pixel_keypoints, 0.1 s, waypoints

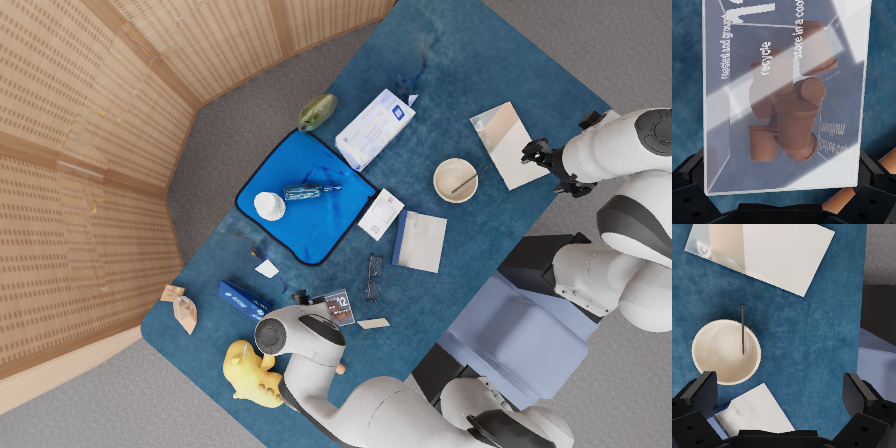R 446 -109 873, 0 5 100, 74 67 -3, 85. L -66 250 1099, 19 10 98, 26 95 -15, 85. Camera 1167, 0 -5 -100

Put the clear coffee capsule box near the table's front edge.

L466650503483665506472610501
